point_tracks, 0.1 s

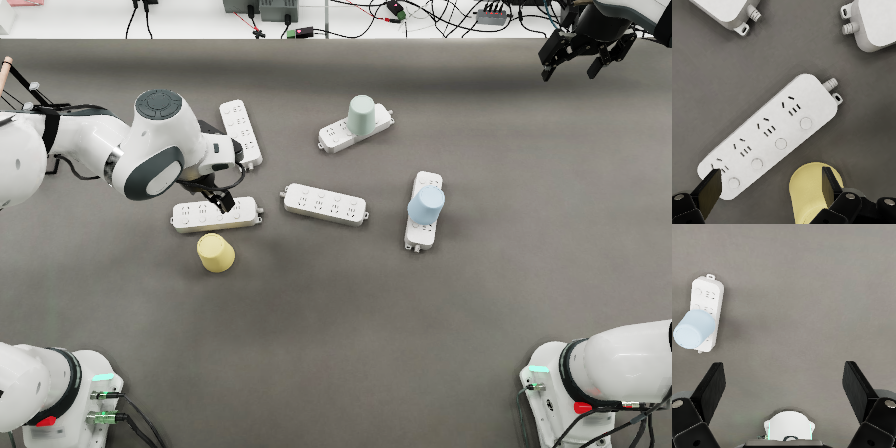R 443 -281 848, -3 45 89, 100 -7 6, 88. L -289 -52 1011, -4 39 92, 84 51 -18, 84. Camera 1034, 2 -39 -92
0: (601.9, 24.5, 0.740)
1: (539.3, 79.0, 0.844)
2: (593.6, 76.4, 0.851)
10: (196.6, 175.6, 0.900)
11: (228.0, 212.7, 1.001)
12: (192.2, 189.9, 1.020)

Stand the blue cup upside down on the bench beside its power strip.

0: (586.1, 45.6, 0.746)
1: (525.6, 97.4, 0.849)
2: (577.8, 91.7, 0.861)
10: (188.6, 165.3, 0.874)
11: (222.6, 205.2, 0.974)
12: (185.1, 180.5, 0.995)
